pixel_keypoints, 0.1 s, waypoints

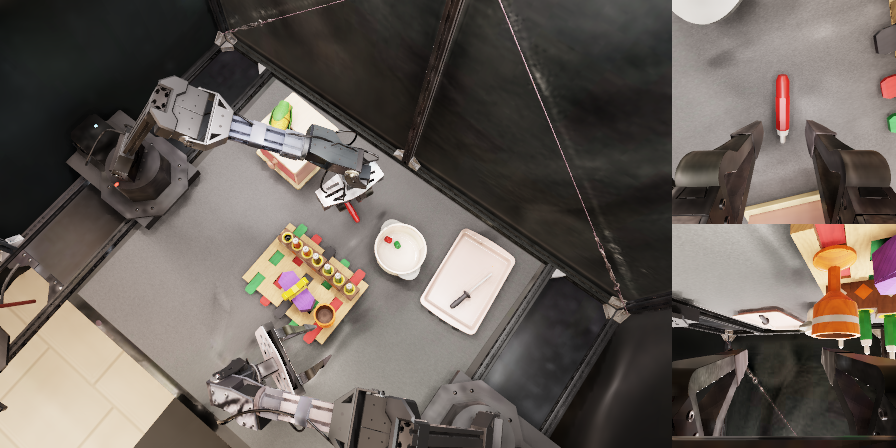R -33 240 960, 78 -23 58, -47 -84 29, 59. L 33 -50 1117, 0 28 96, -87 48 -14, 35. Camera 1107, -1 -29 -96

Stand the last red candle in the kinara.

R433722494494713494475657496 L516439494503477494526458495
